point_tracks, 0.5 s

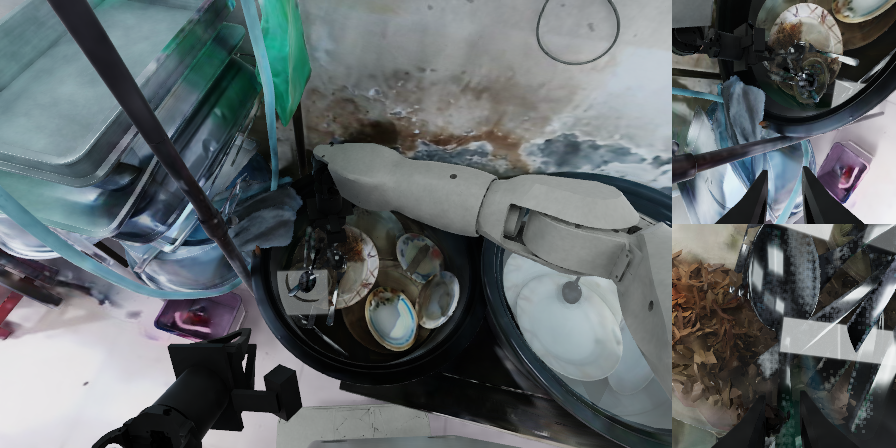R -13 17 838, 3 65 76, -99 14 -9, 21. L -119 155 437, 22 -23 95, 14 97 20, 21. Base. Head -3 60. Camera 1511, 0 -49 -87
0: (328.9, 196.7, 0.747)
1: (338.8, 229.4, 0.840)
2: (323.0, 231.7, 0.836)
10: (186.0, 411.4, 0.324)
11: (248.4, 355.5, 0.442)
12: (242.4, 327.6, 0.433)
base: (0.000, 0.000, 0.000)
head: (-0.051, 1.049)

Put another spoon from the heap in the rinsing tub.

0: (328.8, 196.6, 0.748)
1: (337.3, 229.6, 0.840)
2: (324.2, 231.5, 0.837)
10: (186.0, 411.3, 0.324)
11: (248.5, 355.7, 0.442)
12: (242.4, 327.4, 0.433)
base: (0.000, 0.000, -0.001)
head: (-0.048, 1.049)
